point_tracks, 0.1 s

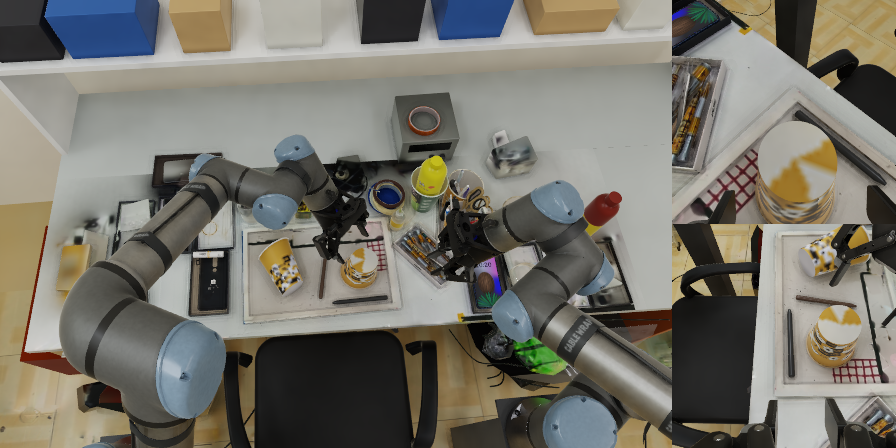R 210 84 1045, -52 39 76, -8 -91 41, 36. L 43 60 1179, 42 68 60, -65 69 -33, 87. Camera 1220, 0 -42 -91
0: (477.5, 243.0, 0.954)
1: (437.6, 276.4, 1.033)
2: (433.2, 251.4, 1.057)
10: (332.7, 214.4, 1.107)
11: (339.7, 265.5, 1.161)
12: (368.4, 233.6, 1.196)

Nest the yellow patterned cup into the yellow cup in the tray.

0: (477.5, 243.0, 0.954)
1: (437.7, 276.4, 1.034)
2: (433.3, 251.5, 1.057)
10: (335.8, 219.7, 1.117)
11: (342.6, 270.0, 1.172)
12: (370.7, 238.2, 1.207)
